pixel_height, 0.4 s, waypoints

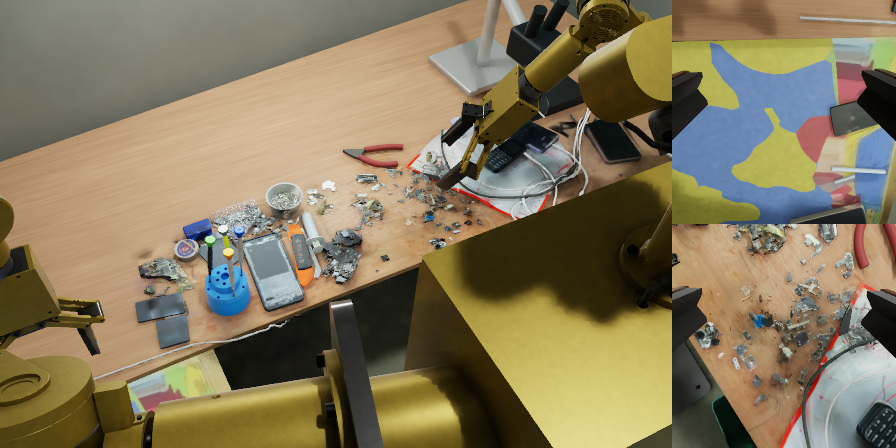R 186 833 851, -47 87 14, 15 -7 99, 91. L -380 814 444, -1 100 1, 90 0 44, 91. Camera 953, 0 76 65, 100 0 0

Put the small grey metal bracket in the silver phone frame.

R396157057491465490442 L058366140500500500500
